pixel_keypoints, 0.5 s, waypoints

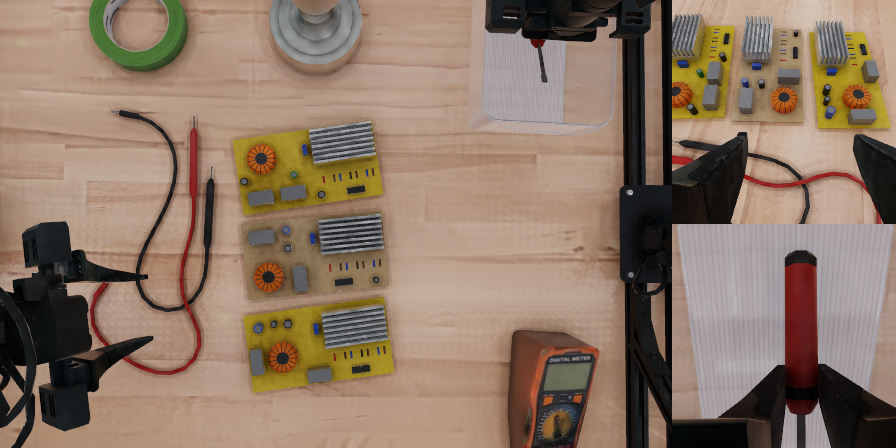R 258 -243 673, -4 -1 100, 100 5 4, 17. L -201 85 534, 71 -6 70, 12 99 -3, 57. Camera 704, 4 -3 -100

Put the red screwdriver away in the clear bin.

R750156502682215501722218502 L165662500306686500298566500
